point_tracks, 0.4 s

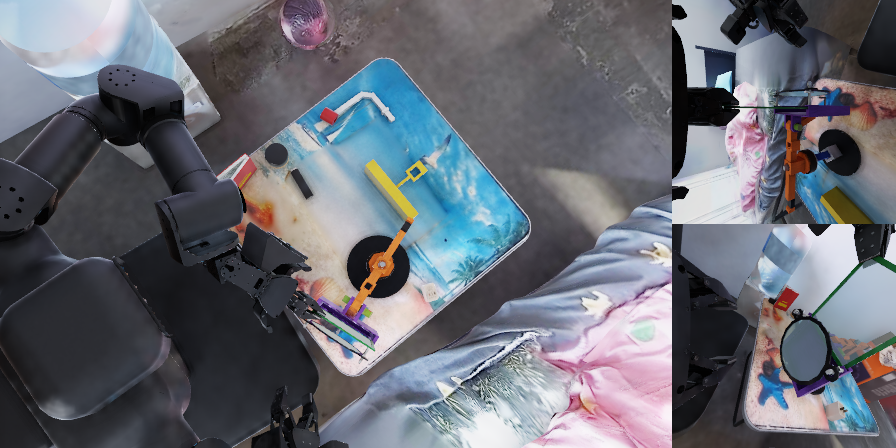R -85 349 1315, -6 -80 60, 72 38 58, 59. L -38 158 1159, 68 47 57, 54 -84 5, 3. Camera 1497, 0 -12 -99
0: (295.8, 454.2, 1.244)
1: (279.8, 390.3, 1.293)
2: (309.0, 399.0, 1.338)
10: (265.6, 284.0, 1.091)
11: (318.3, 306.3, 1.159)
12: (311.4, 317.0, 1.158)

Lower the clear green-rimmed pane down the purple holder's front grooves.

0: (295.8, 454.2, 1.244)
1: (279.5, 390.2, 1.292)
2: (309.2, 398.9, 1.338)
10: (266.3, 283.9, 1.099)
11: (318.1, 306.8, 1.168)
12: (312.2, 316.2, 1.167)
